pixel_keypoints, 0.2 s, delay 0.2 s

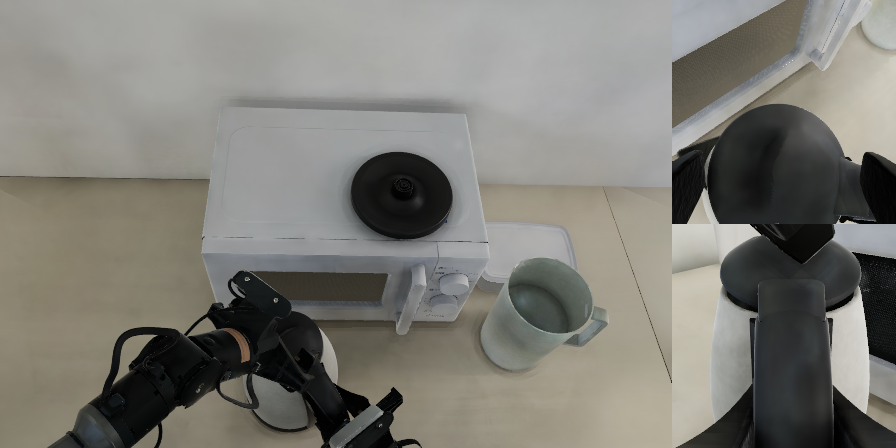R -19 249 808, -63 -51 59, 77 -52 38, 30. L -68 156 773, 41 6 91, 77 51 -38, 88. Camera 981, 4 -54 -84

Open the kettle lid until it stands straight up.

R541846498480763508490749494 L428741454491726486435645449
